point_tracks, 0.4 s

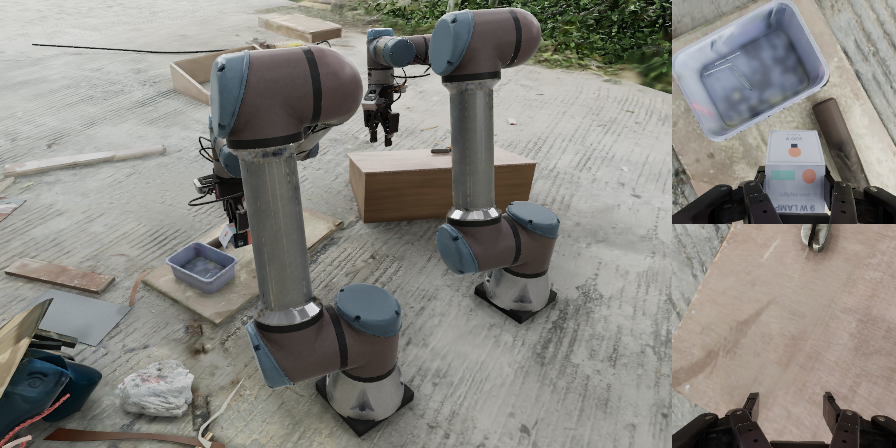R 136 -248 1593, 3 92 38, 55 30 -78, 64. L -256 18 1368, -1 84 54, -48 -48 74, 52. Camera 845, 1 -84 -54
0: (380.8, 101.9, 1.547)
1: (372.4, 139.6, 1.625)
2: (389.6, 144.6, 1.560)
10: (232.8, 190.5, 1.302)
11: (232.8, 224.1, 1.394)
12: (242.2, 237.8, 1.341)

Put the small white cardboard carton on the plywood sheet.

0: (428.3, 90.7, 1.617)
1: (419.0, 128.3, 1.691)
2: (435.6, 131.6, 1.621)
10: (232.9, 192.2, 1.305)
11: (235.4, 229.4, 1.383)
12: (239.6, 235.6, 1.358)
